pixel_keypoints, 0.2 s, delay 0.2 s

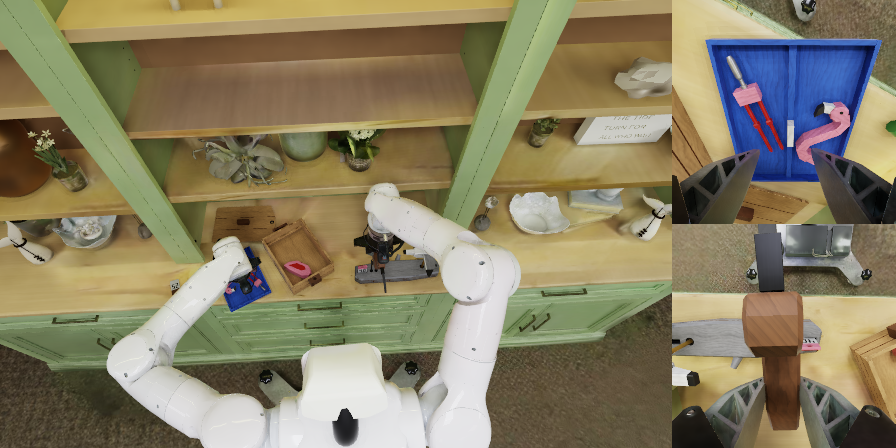R 126 83 1234, 2 45 89, -100 7 -2, 26. L -317 164 1319, -14 26 96, -88 41 -24, 44. Camera 1265, -2 -54 -84

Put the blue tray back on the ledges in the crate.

R543516500543540499537541500 L401567501397580501412569500
